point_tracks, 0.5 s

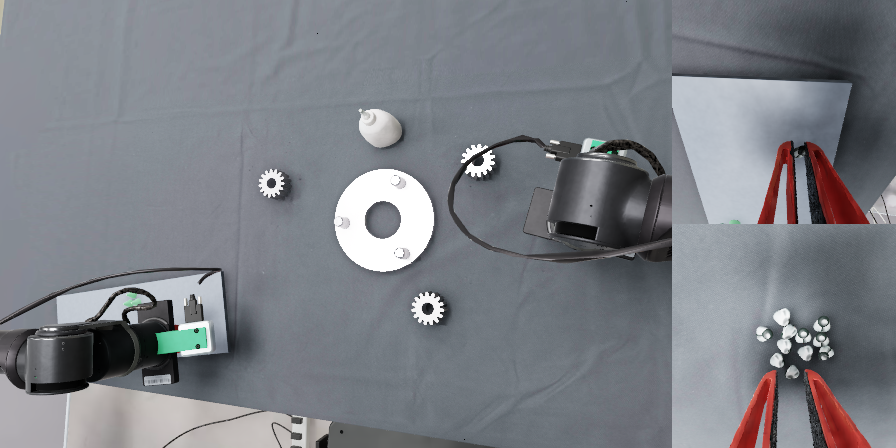R 277 10 628, 36 8 93, 89 26 -36, 18. L -213 163 790, 35 8 93, 13 98 -14, 8. Camera 703, -36 -8 -93
0: (581.6, 224.6, 0.517)
1: (557.7, 228.4, 0.635)
2: (592.2, 237.0, 0.621)
10: (132.2, 346.0, 0.679)
11: (191.0, 345.4, 0.788)
12: (189.2, 326.1, 0.792)

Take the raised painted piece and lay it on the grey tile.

0: (581.0, 226.2, 0.524)
1: (565.4, 231.9, 0.639)
2: (583.4, 236.4, 0.632)
10: (139.9, 345.9, 0.690)
11: (197.3, 349.8, 0.798)
12: (194.9, 322.6, 0.804)
